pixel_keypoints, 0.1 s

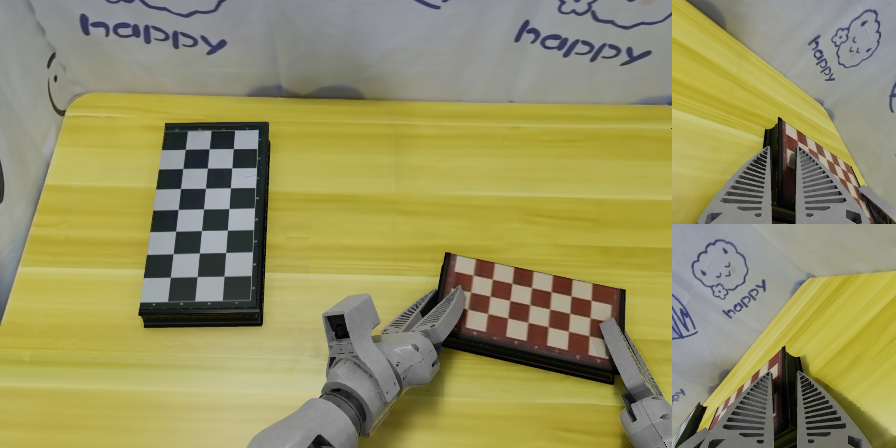R 367 147 875, -10 -67 74, 64 53 56, 30. L 147 100 899, 57 -42 70, 71 -18 -68, 31. Camera 861, 0 -51 -86

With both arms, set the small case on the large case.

R817789496768657498783679495 L567685495627610496598615493
